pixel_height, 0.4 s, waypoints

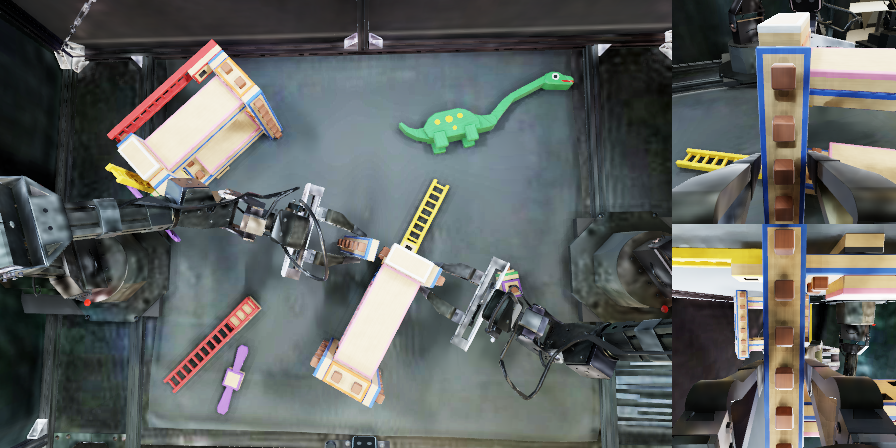R 106 749 -8, -87 18 46, -47 0 -88, 31. L -8 739 40, 93 25 -26, -28 4 -96, 31. Camera 862, -6 99 10, 100 6 0

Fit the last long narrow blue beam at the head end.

R427276110499500499469 L360246122500499501469
